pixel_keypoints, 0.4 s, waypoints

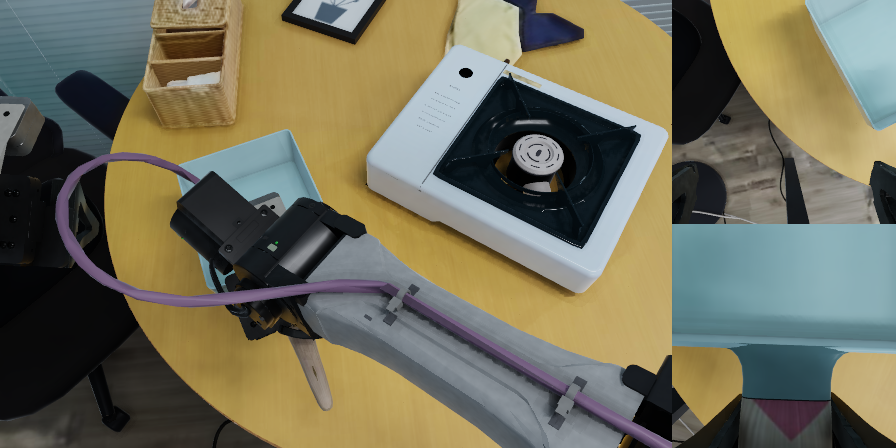R -55 77 611, -8 18 98, 92 -37 14, 38. L -267 1 495, 10 7 99, 99 5 -11, 90. Camera 707, -5 -49 -87

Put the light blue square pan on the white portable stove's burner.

R489528417474538441492532431 L115482500
